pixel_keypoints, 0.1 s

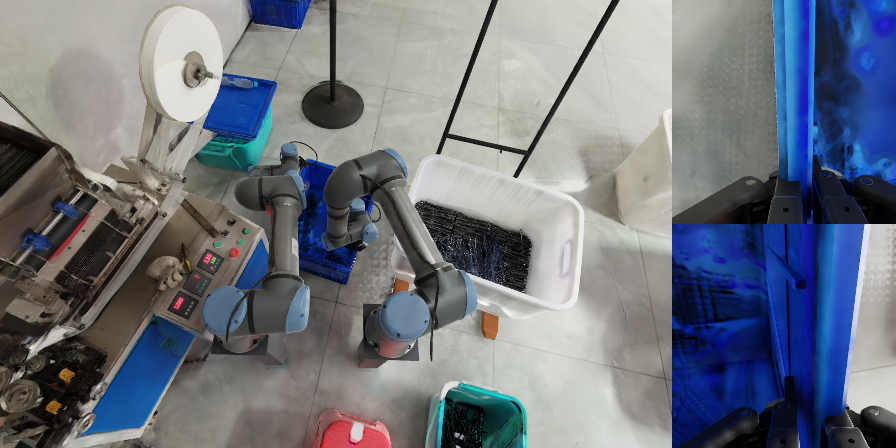R 84 135 1672, 1 70 72, 94 24 -25, 12. L -211 -165 1818, 0 55 84, 94 28 -18, 5. Camera 1778, 2 -46 -89

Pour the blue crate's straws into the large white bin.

R517518504515542503518543505 L458433505461456505460455504
